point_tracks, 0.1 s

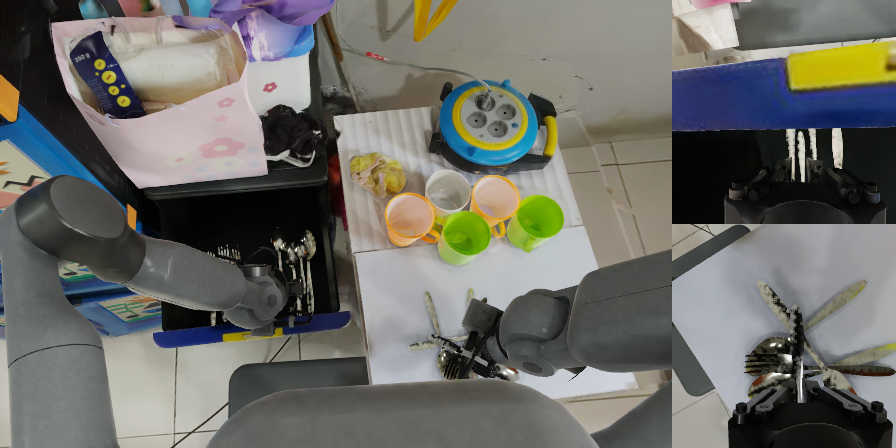R 239 231 933, -4 34 94, 42 -85 33, 10. L -89 139 1169, 21 7 97, -98 6 21, 18. Camera 976, 0 -36 -93
0: (493.4, 346.5, 0.820)
1: (468.5, 362.6, 0.928)
2: (474.1, 347.1, 0.938)
10: (278.8, 289.5, 1.052)
11: (287.7, 287.1, 1.173)
12: (304.3, 286.4, 1.165)

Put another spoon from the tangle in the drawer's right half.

0: (493.4, 346.5, 0.820)
1: (469.4, 360.0, 0.930)
2: (473.2, 349.5, 0.936)
10: (278.8, 289.5, 1.052)
11: (287.4, 287.0, 1.173)
12: (304.4, 286.4, 1.165)
